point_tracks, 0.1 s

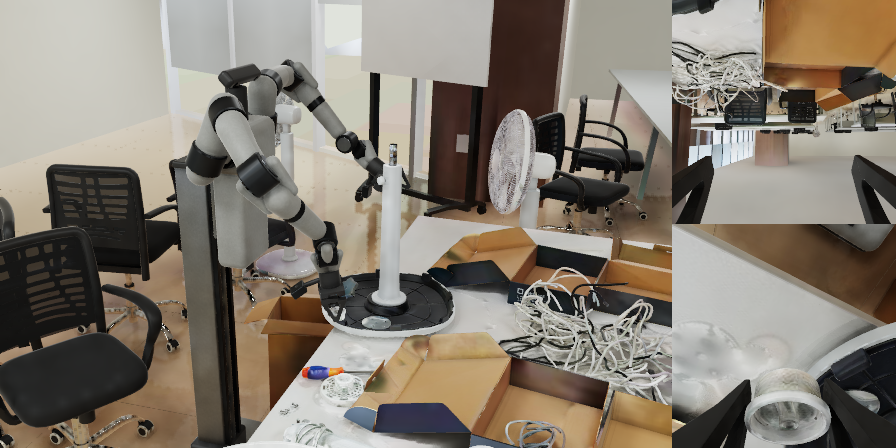R -3 246 1873, 13 93 35, -12 -34 93, 46. L 216 -112 2223, 75 65 -12, 41 -31 86, 89. Camera 965, 0 -94 -34
0: (329.1, 274.3, 1.830)
1: (336.4, 319.4, 1.842)
2: (333.5, 308.3, 1.904)
10: (374.5, 165.6, 2.237)
11: (407.7, 185.0, 2.270)
12: (396.8, 194.0, 2.176)

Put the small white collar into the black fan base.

0: (337.3, 269.7, 1.848)
1: (344.3, 310.0, 1.883)
2: (342.6, 306.8, 1.902)
10: (374.5, 165.7, 2.237)
11: (407.7, 185.0, 2.270)
12: (396.7, 194.1, 2.176)
